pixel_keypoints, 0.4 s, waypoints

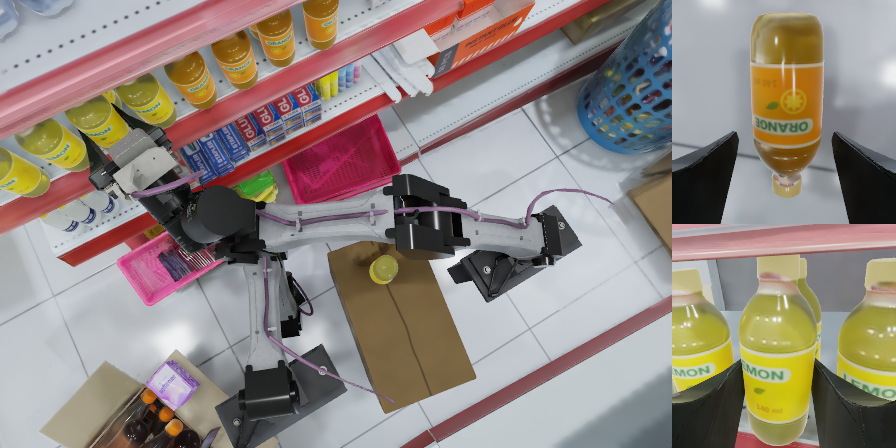R -297 -128 513, -59 -76 -27, 73 -65 21, 46. L -164 226 1173, -34 -13 93, 79 -57 21, 70. Camera 1229, 0 -21 -98

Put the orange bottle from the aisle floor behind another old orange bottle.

R337451524263354533275340511 L453635508457599507430629507
